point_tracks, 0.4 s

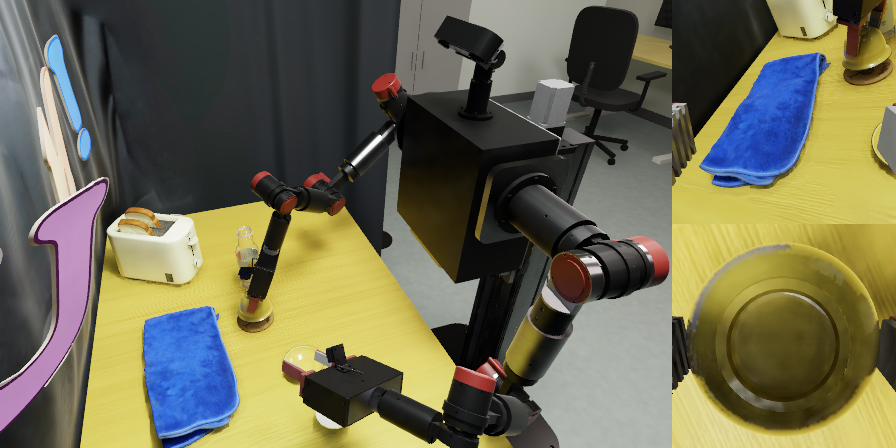R -202 183 1094, -33 78 54, 5 -56 83, 69. L -54 242 768, -73 -13 67, 68 -1 74, 69. Base. Head 0 57. Camera 847, 0 -83 -56
0: (266.6, 262.3, 1.030)
1: (251.3, 310.2, 1.058)
2: (258.5, 285.4, 1.131)
10: (357.4, 388.8, 0.688)
11: (322.8, 356.4, 0.801)
12: (285.7, 369.0, 0.735)
base: (0.000, 0.000, 0.000)
head: (0.000, 0.999)

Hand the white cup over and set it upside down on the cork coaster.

0: (267.0, 272.6, 1.046)
1: (251.5, 318.3, 1.077)
2: (257.9, 294.4, 1.146)
10: (357.3, 388.6, 0.687)
11: (322.9, 356.0, 0.800)
12: (285.4, 368.8, 0.734)
head: (0.000, 0.997)
